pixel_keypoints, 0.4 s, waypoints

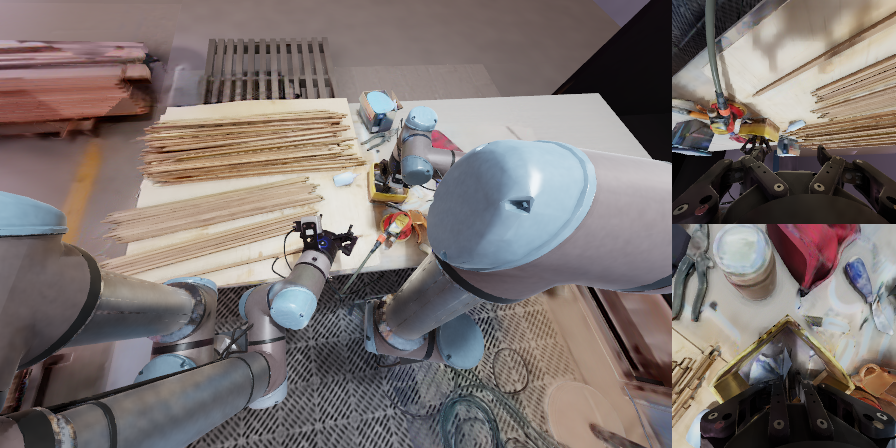R 204 -153 844, -6 38 92, 71 67 -23, 20. L -1 -7 645, 27 -56 79, -94 -35 8, 87. Camera 751, 6 -38 -92

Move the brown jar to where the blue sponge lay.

R573379403551406421570425412 L487535501482486502518507501
